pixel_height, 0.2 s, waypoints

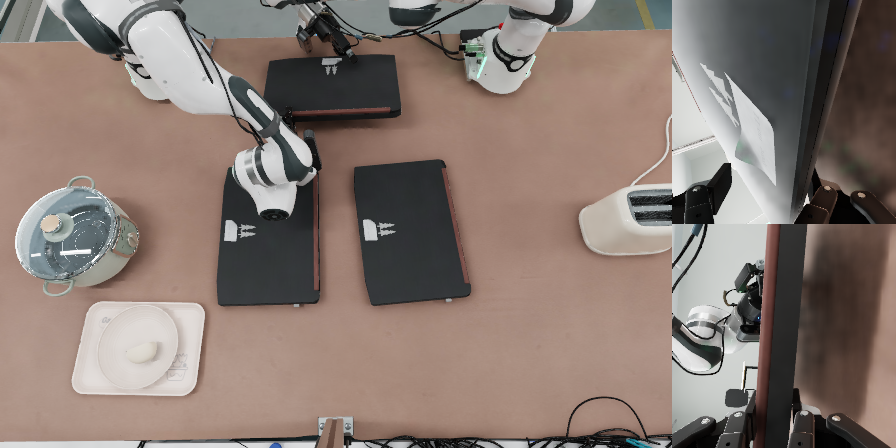R -147 963 678, 4 25 97, 15 96 -26, 30. L 40 1002 887, 61 31 -72, 3 91 42, 68. Camera 1052, -2 94 34, 100 2 0

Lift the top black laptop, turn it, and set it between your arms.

R290121080494503500470 L357058044508503500499
